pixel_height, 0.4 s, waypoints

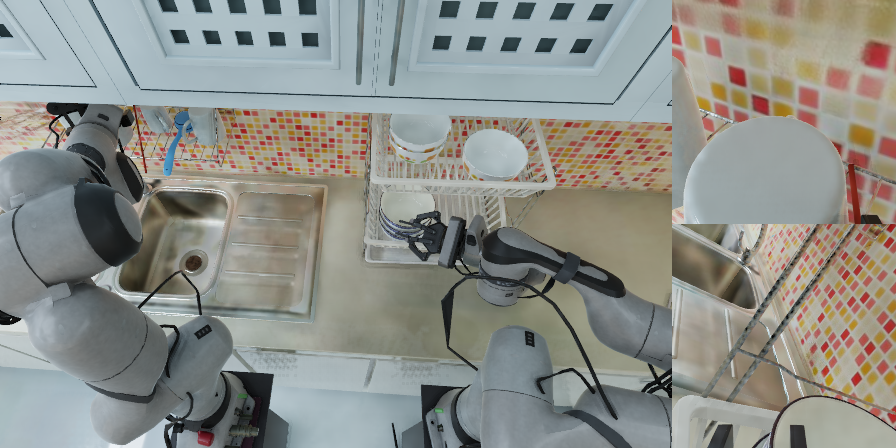R 164 913 545, -85 25 47, 28 -55 79, 29. L -613 715 764, -38 45 81, 91 0 42, 88. Camera 1105, -1 85 52, 100 2 0

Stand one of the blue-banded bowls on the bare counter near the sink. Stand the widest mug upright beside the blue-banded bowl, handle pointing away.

R399225190501501502499 L104114383499501499500
